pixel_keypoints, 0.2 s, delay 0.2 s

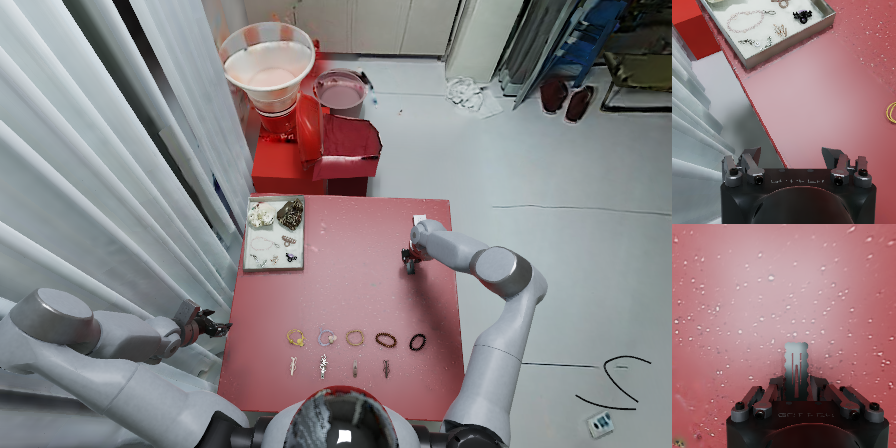R 264 135 1440, 0 34 94, 100 -5 2, 30. L -353 292 1254, 25 6 97, 85 46 -25, 71. Camera 1357, -1 -46 -89

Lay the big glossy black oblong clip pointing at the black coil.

R580542496571557496577556496 L365651500399652500376629500
